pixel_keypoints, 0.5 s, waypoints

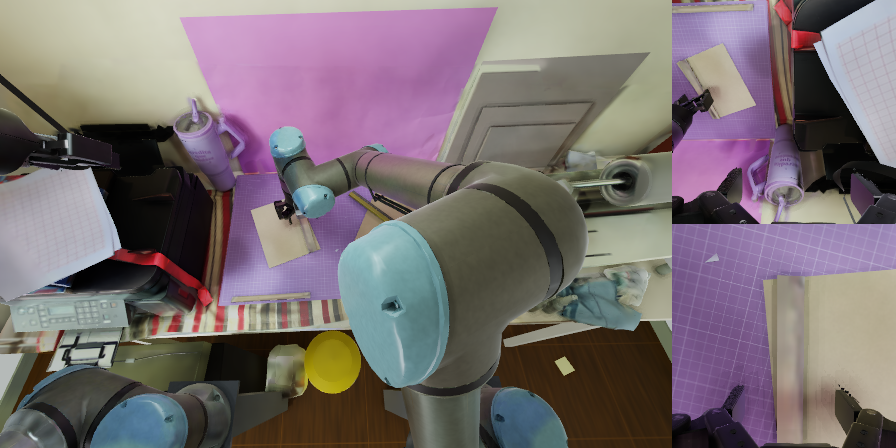R -99 -19 867, 0 50 87, -96 26 -14, 74. L -382 -94 439, -1 -1 100, -100 2 -1, 87. Camera 779, 0 -49 -87

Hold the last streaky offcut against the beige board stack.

R463460516476490511459498517
